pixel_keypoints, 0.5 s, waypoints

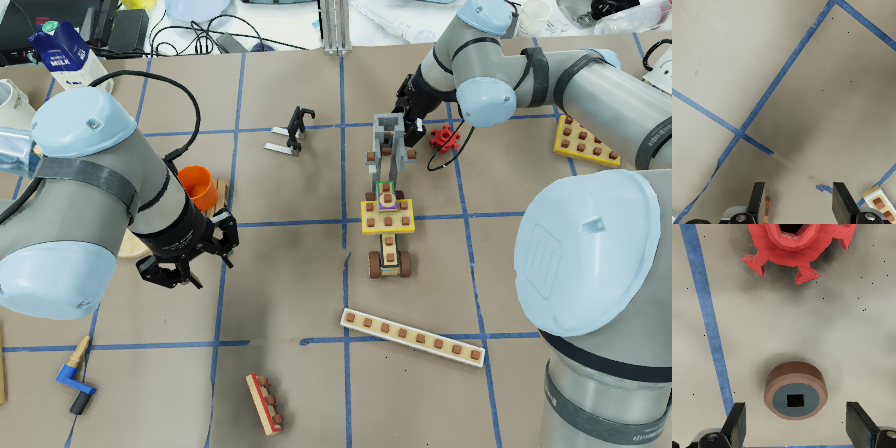R 124 -194 909, -33 39 86, -1 91 -42, 69. L -184 69 640, 13 52 85, 81 -55 21, 49. Camera 802, -5 -42 -91

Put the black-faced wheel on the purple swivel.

R577328542550356535551403539 L341509500397549501355591499
